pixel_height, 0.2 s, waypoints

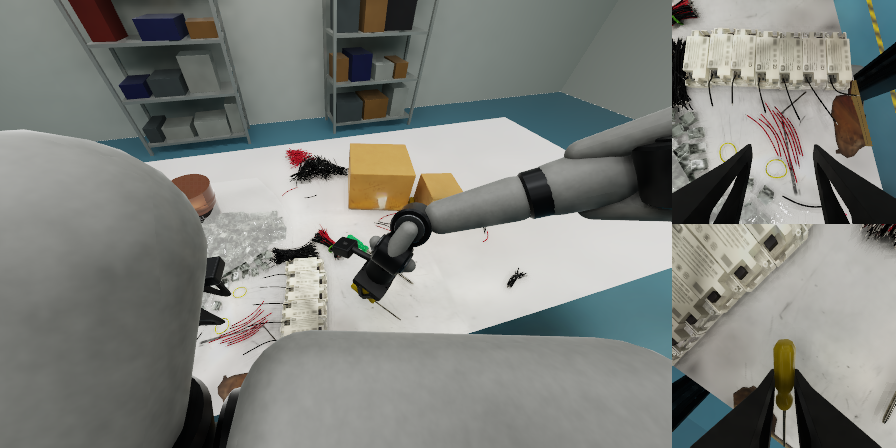R 72 509 265, -22 97 2, 58 12 81, 17. L -220 450 201, 57 82 6, 10 0 -100, 54. Base. Camera 573, 1 73 69, 100 -1 0

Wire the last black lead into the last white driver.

R364298044497499493483 L221307123500500500501
